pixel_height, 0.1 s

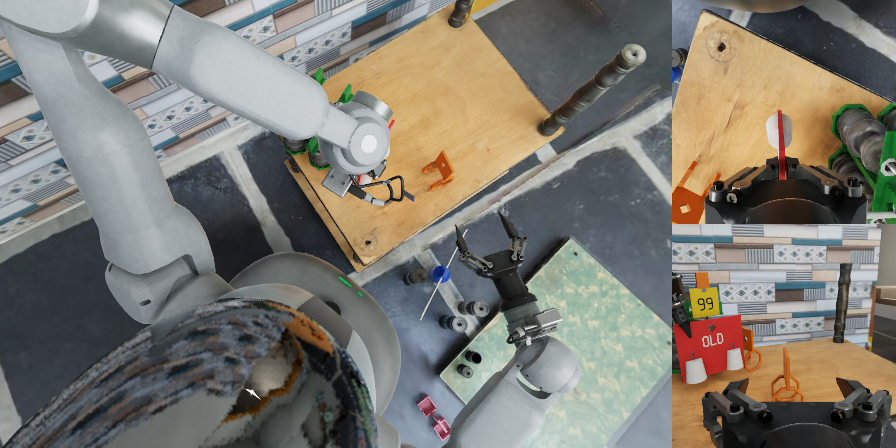R 300 758 174, -28 17 94, 96 1 28, 97. L 63 748 290, 14 96 24, -85 -1 53, 6. Camera 1257, 0 98 21, 100 0 0

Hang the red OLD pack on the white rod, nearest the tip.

R478220499500500500500 L359163509500500500494
